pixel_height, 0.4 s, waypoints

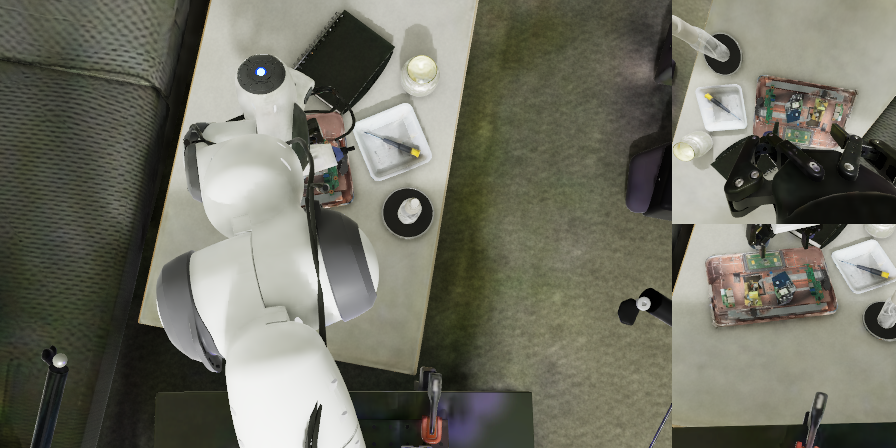R -94 1334 326, 4 99 -11, -96 1 -28, 88. Camera 1470, 0 99 15, 100 0 0

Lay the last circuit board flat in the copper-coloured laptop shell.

R278156196512501504501
